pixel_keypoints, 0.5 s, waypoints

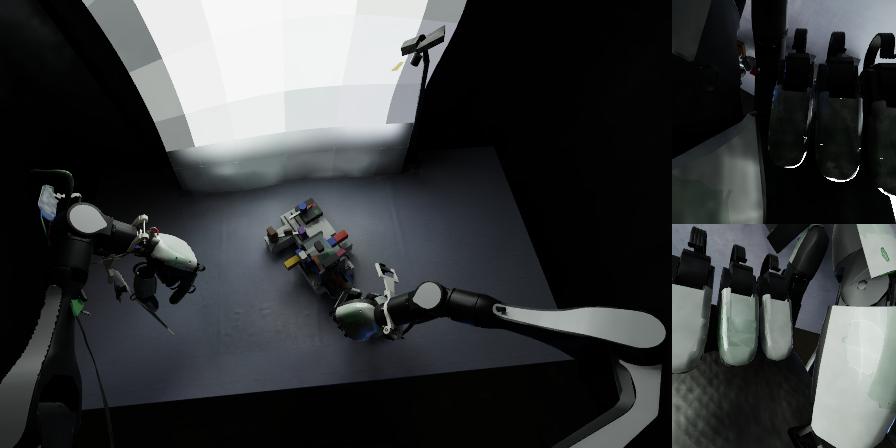R 67 188 895, 24 43 87, 92 -38 -6, 9, tips 51 91 63, 56 59 68, 21 75 0, 32 74 -16, 44 72 -32. L -352 163 768, 14 99 7, 64 -15 75, 24, tips 37 -97 67, 39 -52 73, 15 -76 5, 31 -74 -7, 46 -73 -20. Camera 953, 0 -45 -89

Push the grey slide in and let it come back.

R520608496525635493534629494t500500500 L320533500341612503317624497t500501500i500500500m500500500
